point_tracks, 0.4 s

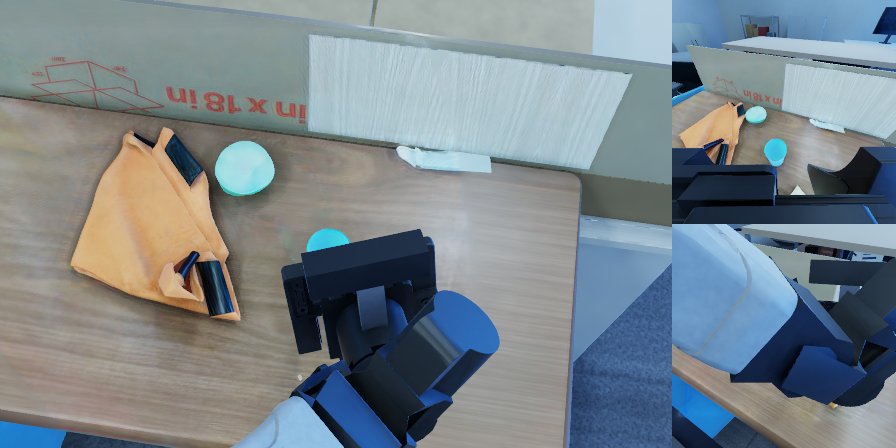R 16 54 795, -18 -65 74, 98 -20 6, 74. Camera 823, 0 -40 -91
0: (382.2, 384.1, 0.706)
1: (304.0, 292.8, 0.792)
2: (403.0, 271.9, 0.798)

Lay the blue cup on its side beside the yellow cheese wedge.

0: (377.7, 391.2, 0.714)
1: (298.7, 301.8, 0.800)
2: (396.5, 281.0, 0.808)
